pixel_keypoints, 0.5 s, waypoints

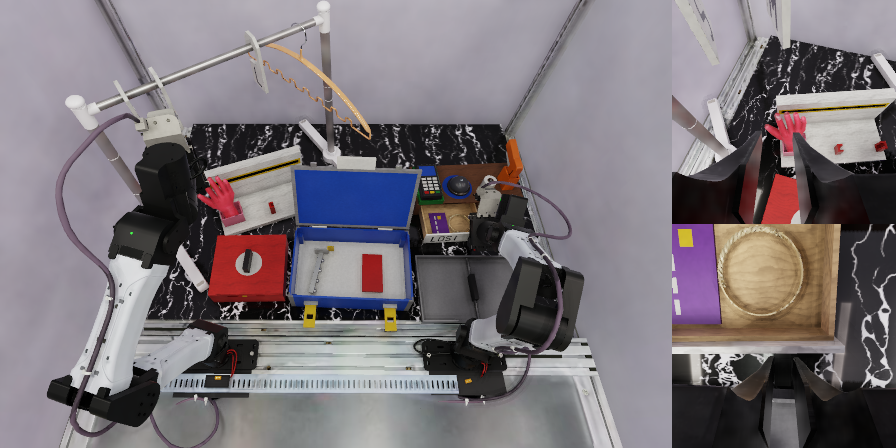R 386 49 1024, -2 -8 100, 100 -5 2, 13. L -302 -120 724, -29 -67 68, 96 -24 17, 24. Camera 947, 0 -50 -86

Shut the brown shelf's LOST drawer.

R649505531627499527636499527 L350467500362407501336415500
